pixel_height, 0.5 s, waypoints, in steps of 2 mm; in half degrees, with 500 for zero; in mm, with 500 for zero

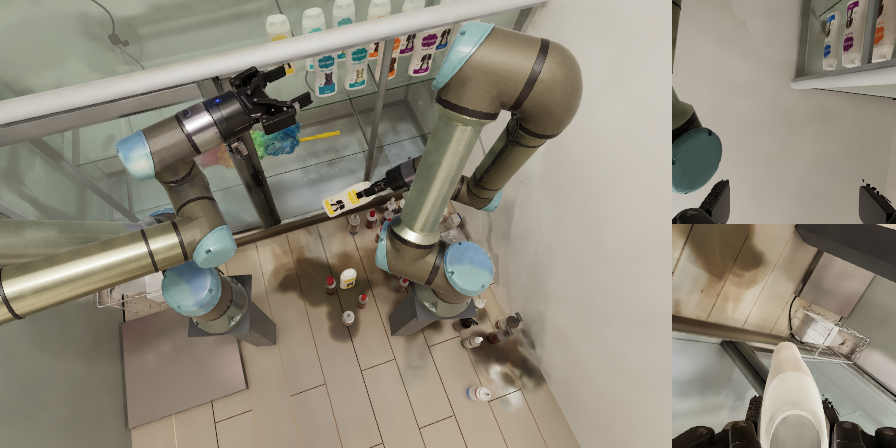R 93 1028 583, -76 65 -3, -48 -59 -65, 40. L -71 473 503, 83 0 56, -56 9 83, 87. Camera 1642, 0 91 41, 100 0 0

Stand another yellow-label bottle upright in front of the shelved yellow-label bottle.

R364189316497511505460 L297083585500500500501
